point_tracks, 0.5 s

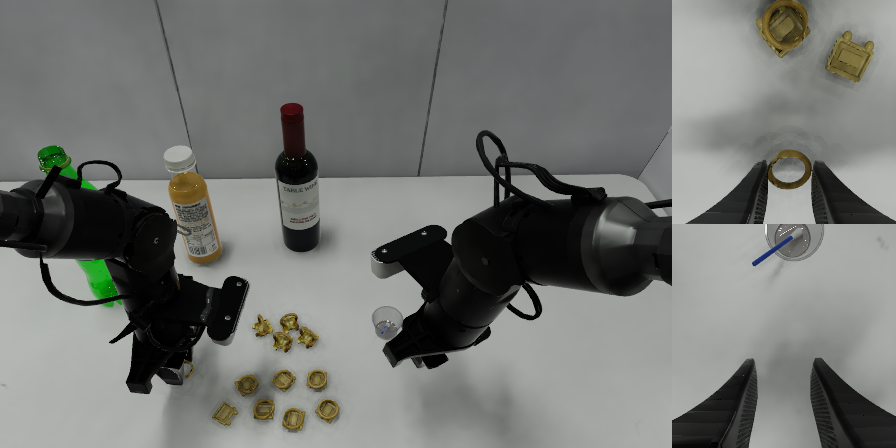R 104 135 539, -11 57 82, 86 -35 36, 29. L -187 167 581, -1 75 66, -11 66 -75, 24. Camera 561, 0 -72 -69
0: (466.4, 298.5, 0.441)
1: (412.4, 356.2, 0.531)
2: (447.5, 336.9, 0.548)
10: (155.2, 299.2, 0.502)
11: (171.9, 381.3, 0.565)
12: (184.7, 349.0, 0.598)

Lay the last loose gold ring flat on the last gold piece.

0: (466.3, 298.8, 0.441)
1: (411.9, 356.8, 0.530)
2: (447.9, 336.9, 0.548)
10: (198.5, 337.9, 0.471)
11: (218.8, 415.2, 0.538)
12: (217.7, 383.2, 0.566)
